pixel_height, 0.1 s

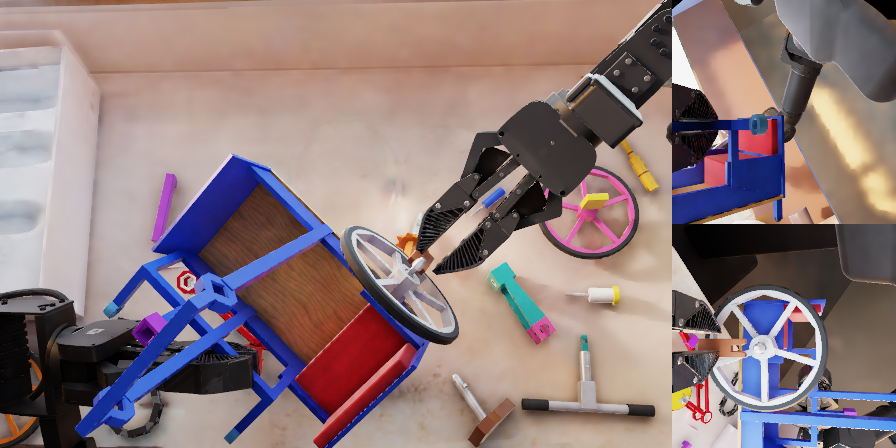R 49 618 189, -68 50 -54, -69 -20 69, 17. L -113 598 82, 97 -21 -9, 23 86 46, 10. Camera 909, -6 94 33, 100 6 0

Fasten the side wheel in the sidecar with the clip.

R432249294500500500483 L242369311500500500490
